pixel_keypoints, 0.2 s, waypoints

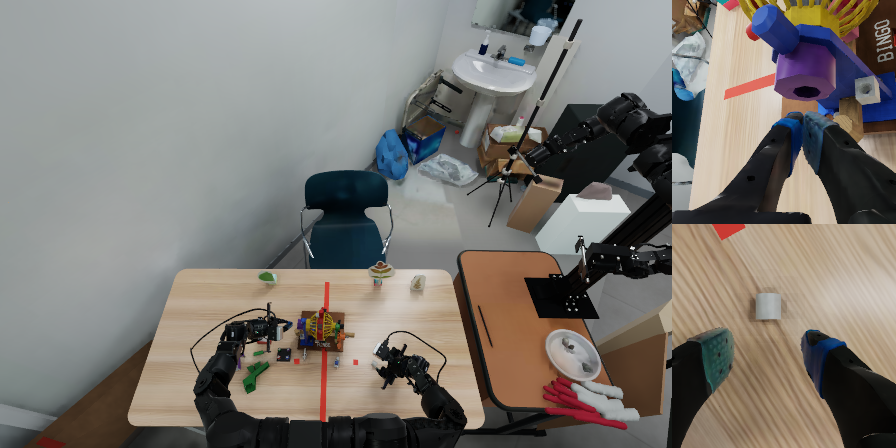R 159 497 1174, -45 29 85, 54 -66 52, 37. L -162 357 1178, 81 3 59, 0 100 -5, 0. Camera 1273, -1 -62 -78

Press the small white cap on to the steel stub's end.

R565717512540719512546702507 L423657500
